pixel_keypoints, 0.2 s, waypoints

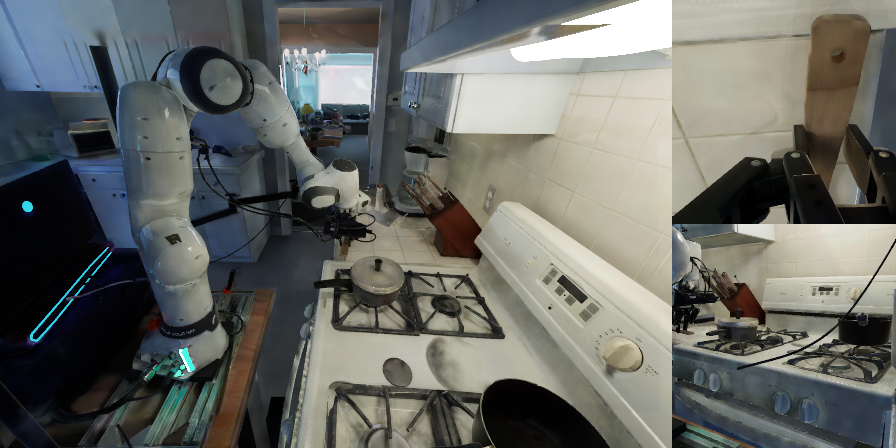R 36 70 1011, 4 69 72, -99 -6 11, 24. Camera 582, 0 -89 -46

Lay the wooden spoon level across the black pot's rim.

R507492492510527494505525491
